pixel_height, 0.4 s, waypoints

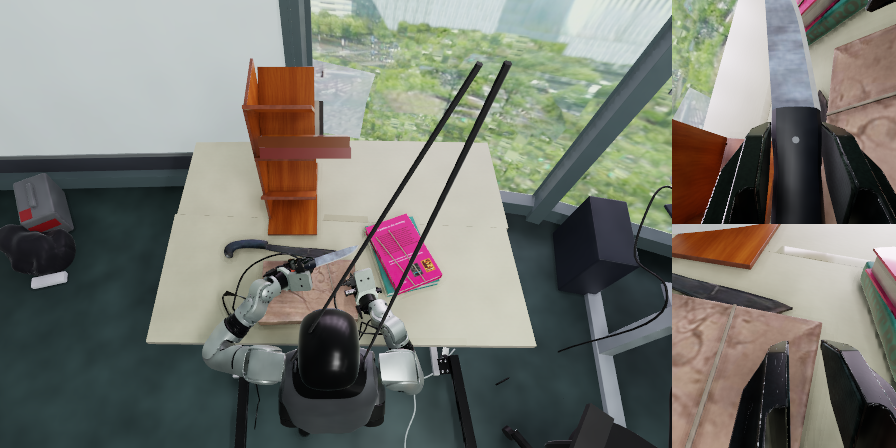R 77 1083 470, -27 38 88, 95 -2 30, 17. L -54 1033 480, 68 38 62, 18 74 -65, 27. Camera 1170, 2 86 51, 100 -2 0

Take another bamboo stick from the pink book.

R385262088498488500506 L310264137500500500473
